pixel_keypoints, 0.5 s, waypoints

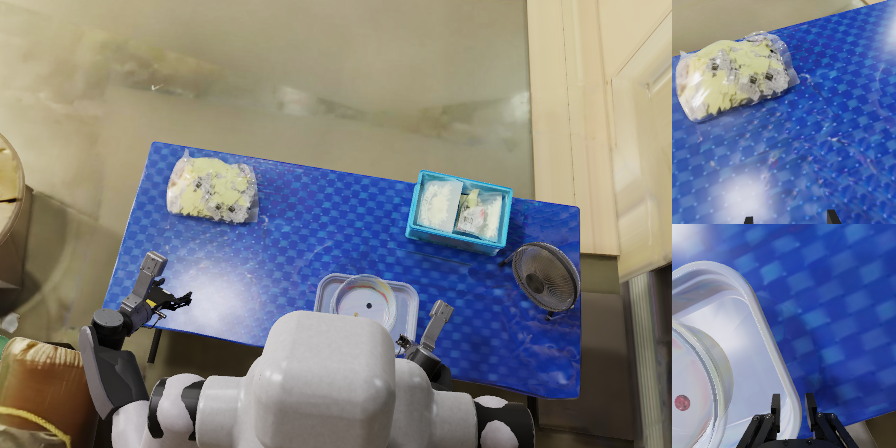R 196 312 1467, 3 2 100, 83 55 -4, 23. L -401 161 1392, 26 -23 94, 88 45 -13, 70. Camera 1548, 0 -31 -95

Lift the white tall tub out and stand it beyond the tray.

R579691500566670500582685500
